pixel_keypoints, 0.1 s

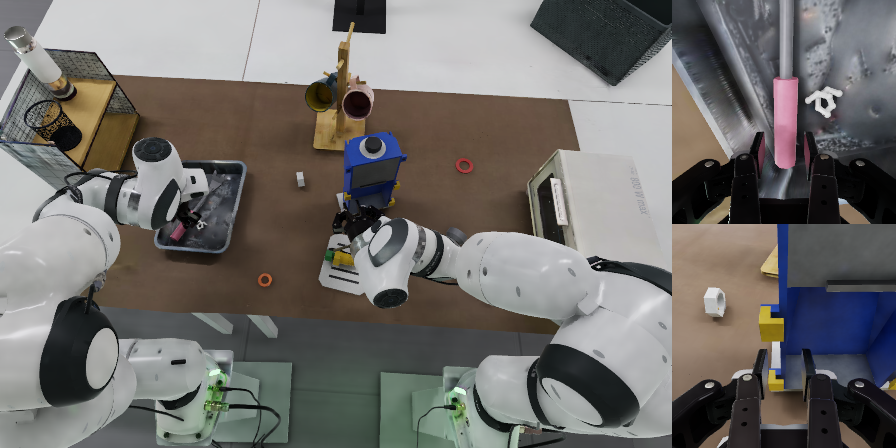R 41 -47 1057, -21 -57 79, 97 -21 10, 30. L -426 -9 1083, -20 40 90, 88 47 -1, 37. Camera 1045, 1 -41 -91

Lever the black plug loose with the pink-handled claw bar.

R524506517502471516522465516 L338474515354507515339494515
